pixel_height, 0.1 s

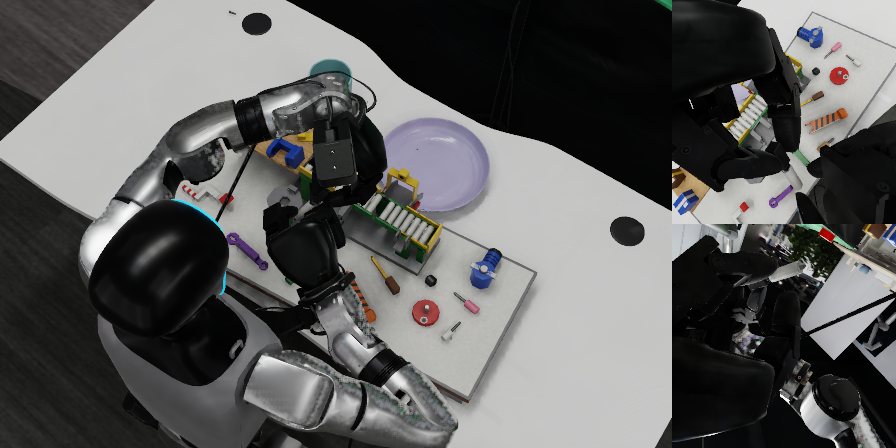R -46 1120 662, 6 47 88, -77 -54 34, 19, tips -9 71 130, -7 99 128, -48 45 62. L -18 1103 690, -62 76 -20, -77 -54 33, 10, tips 6 -81 128, 9 -93 127, -40 -46 63. Camera 1383, 0 86 50, 100 0 0

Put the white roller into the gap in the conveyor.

R301221268500500500506t500501500i500499500 L322195280500500500490t500501500i500500500
